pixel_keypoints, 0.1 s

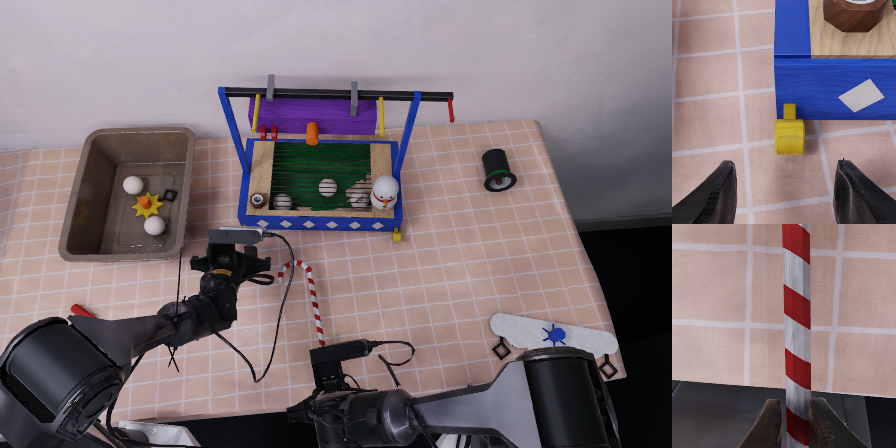R -6 298 745, -5 28 96, 98 -17 10, 9. L -193 42 864, 0 -42 91, 100 2 1, 42. Camera 856, 2 -43 -90

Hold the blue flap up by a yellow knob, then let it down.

R499772496491760497502757496 L390579500421532500387531500
